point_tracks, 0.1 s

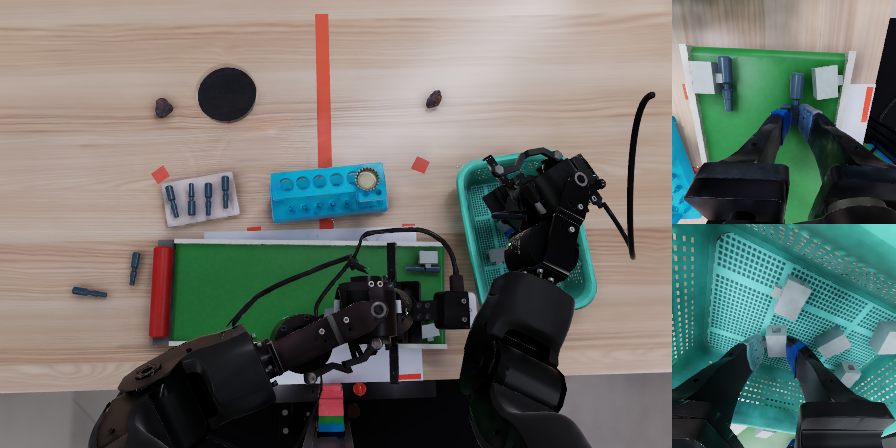R 236 -3 853, -2 16 99, 53 84 -13, 21. L 93 117 805, 32 15 94, 1 99 -16, 7. Camera 856, 1 -17 -99
0: (535.6, 205.1, 0.734)
1: (498.0, 209.7, 0.855)
2: (514.7, 234.2, 0.850)
10: (384.7, 311.6, 0.693)
11: (407.2, 323.8, 0.803)
12: (406.6, 303.0, 0.807)

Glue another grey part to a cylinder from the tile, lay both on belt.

0: (535.7, 205.1, 0.735)
1: (501.1, 214.0, 0.855)
2: (511.8, 229.6, 0.851)
10: (384.2, 311.5, 0.695)
11: (407.0, 321.4, 0.805)
12: (406.5, 305.9, 0.809)
